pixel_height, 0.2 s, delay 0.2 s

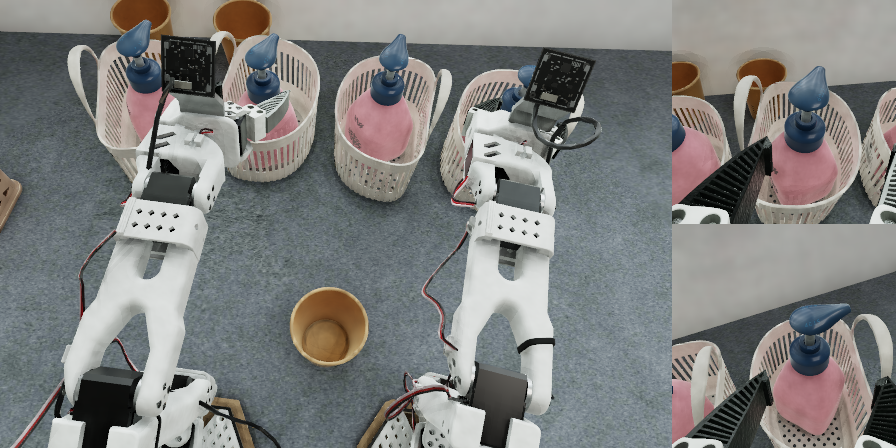R 197 370 303, 25 39 89, 96 0 -27, 58. L -70 369 308, 12 37 92, 99 -3 -12, 57. Camera 553, 6 90 42, 100 -6 0

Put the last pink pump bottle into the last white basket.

R537106208504505498499 L238088208504504503501
